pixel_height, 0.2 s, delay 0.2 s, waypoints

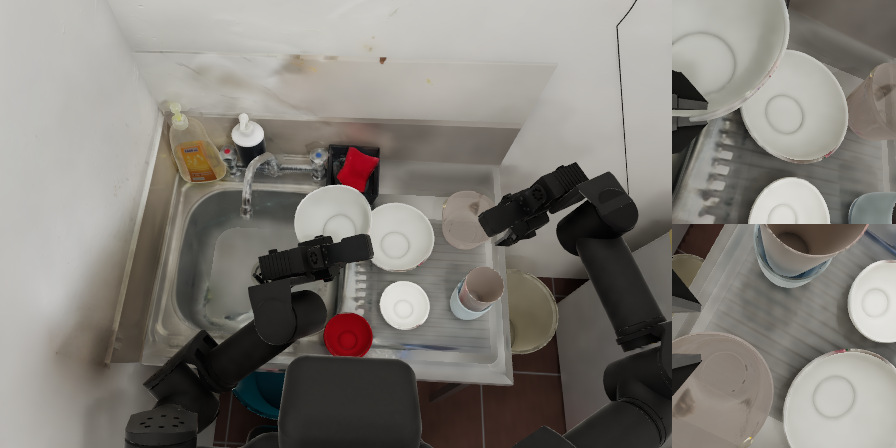R 346 1062 437, -24 97 -1, -45 -10 89, 32. L 18 1069 385, 43 82 37, 22 30 -93, 5. Camera 1332, 1 92 39, 100 -1 0

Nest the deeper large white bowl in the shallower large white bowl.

R498232270501499500501 L385252298495542514495
